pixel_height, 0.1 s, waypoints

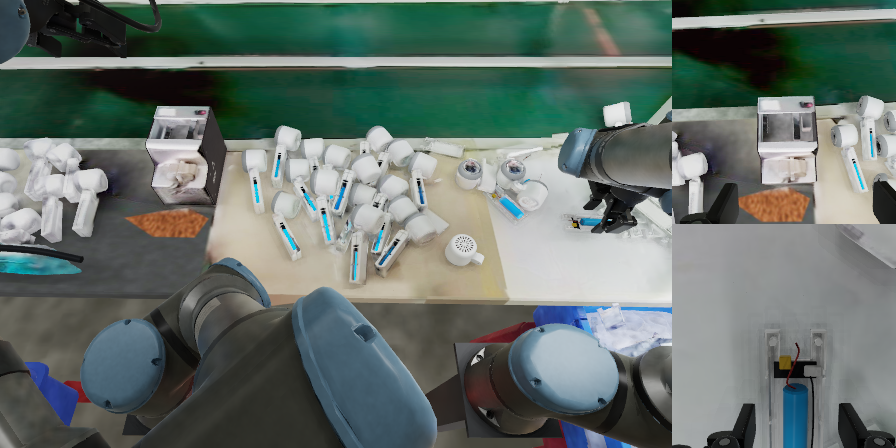R 577 737 448, 0 100 0, 5 0 100, 57. L -340 336 477, 1 87 49, 100 0 -2, 88. Camera 764, 0 86 51, 100 0 0

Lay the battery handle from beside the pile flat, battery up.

R591221017499500500501
